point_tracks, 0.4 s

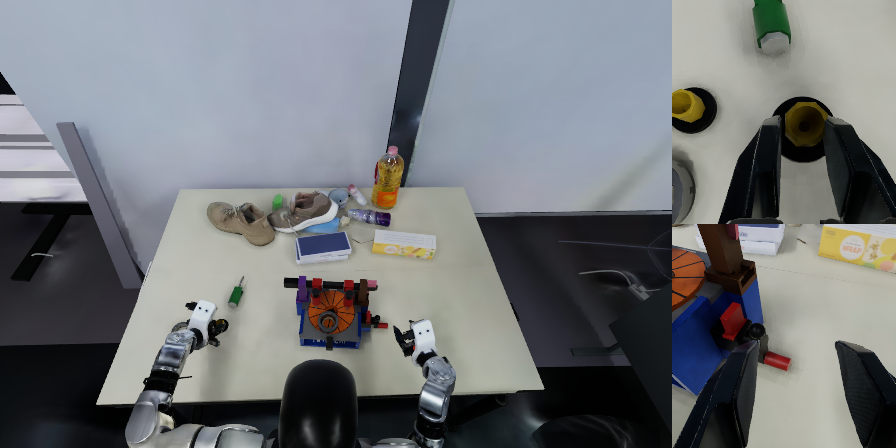R 179 273 913, -35 -43 83, 93 -24 27, 42. L -327 280 965, 23 -4 97, 94 27 -21, 22. Camera 987, 3 -66 -75
0: (429.7, 361.4, 0.813)
1: (393.1, 330.8, 0.904)
2: (413.7, 323.2, 0.921)
10: (192.1, 339.6, 0.849)
11: (225.8, 326.4, 0.961)
12: (212.8, 321.4, 0.970)

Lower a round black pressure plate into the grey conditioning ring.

0: (429.8, 361.3, 0.813)
1: (393.0, 330.7, 0.904)
2: (413.9, 323.1, 0.921)
10: (204.1, 338.1, 0.829)
11: (237.6, 323.4, 0.939)
12: (231.8, 320.1, 0.945)
